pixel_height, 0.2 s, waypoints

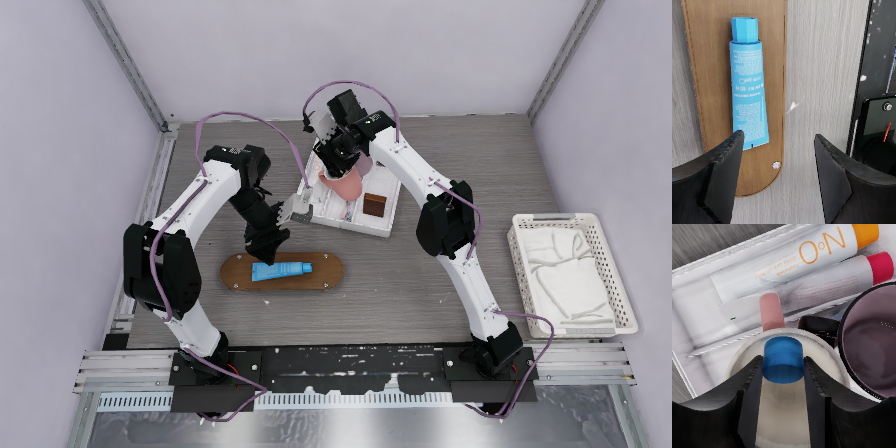R -25 849 651, -48 81 33, 56 -1 83, 27. L -161 821 398, 47 84 -29, 1 -34 -94, 52. Camera 960, -2 87 50, 100 3 0

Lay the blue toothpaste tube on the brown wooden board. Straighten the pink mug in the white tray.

R338171111496500498473 L270251148503501504501
